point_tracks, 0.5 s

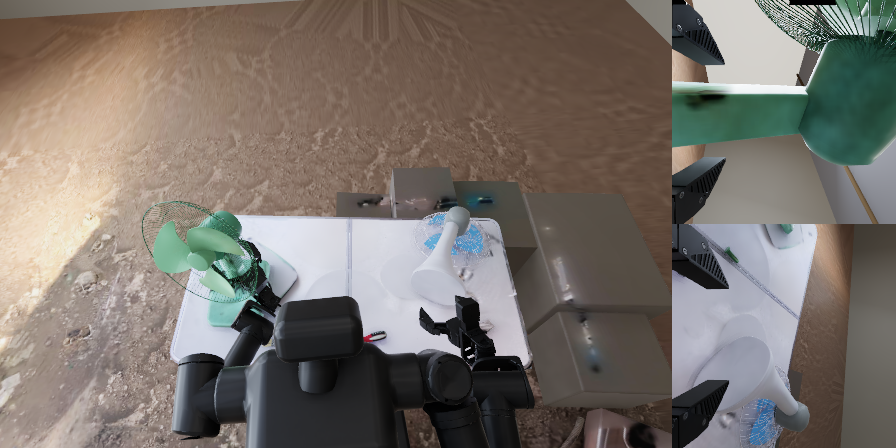R 300 234 1148, -26 -32 91, 94 -28 18, 108. L -381 81 1270, -74 -67 8, 63 -64 44, 108. Camera 1304, -2 -56 -83
0: (458.2, 324.5, 1.039)
1: (416.7, 309.0, 1.137)
2: (455.0, 295.6, 1.159)
10: (246.9, 273.1, 1.261)
11: (235.3, 235.8, 1.298)
12: (205.9, 261.6, 1.242)

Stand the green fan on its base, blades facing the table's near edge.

10: (246.3, 277.9, 1.269)
11: (239.1, 240.4, 1.317)
12: (207.7, 263.4, 1.267)
